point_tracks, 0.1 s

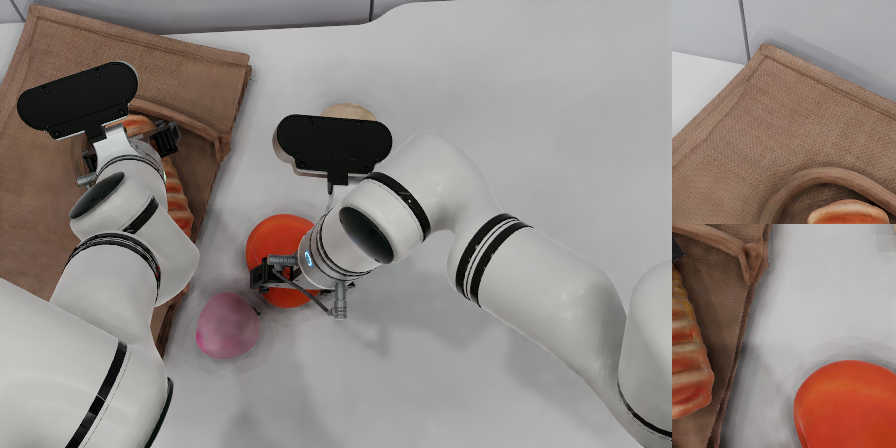R -39 59 924, -25 23 94, 97 5 25, 56. L -211 -85 955, -20 -27 94, 94 -33 10, 59. Camera 932, 0 -30 -95
0: (325.7, 259.9, 0.811)
1: (258.8, 281.6, 0.915)
2: (333.7, 284.2, 0.934)
10: (130.9, 167.1, 0.843)
11: (168.1, 129.7, 0.960)
12: (94.8, 154.4, 0.951)

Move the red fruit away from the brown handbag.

0: (325.5, 258.5, 0.806)
1: (278.4, 281.1, 0.915)
2: (314.1, 282.4, 0.924)
10: (127.7, 160.8, 0.840)
11: (165.5, 123.9, 0.957)
12: (91.4, 148.8, 0.949)
